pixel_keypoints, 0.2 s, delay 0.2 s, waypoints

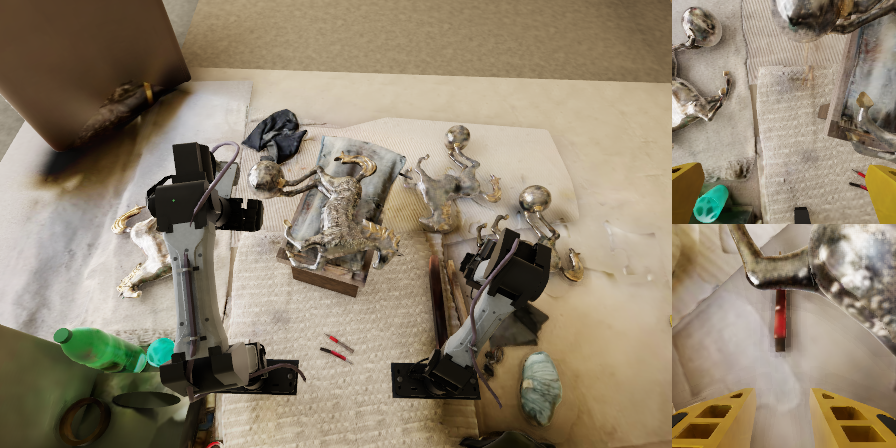R 438 130 1157, 29 -5 96, 85 47 -24, 30. L -223 -21 775, 0 4 100, 100 6 -1, 94. Camera 1095, 2 -49 -87

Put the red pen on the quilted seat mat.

R641561550633549545644558547 L374479500423488500366483500
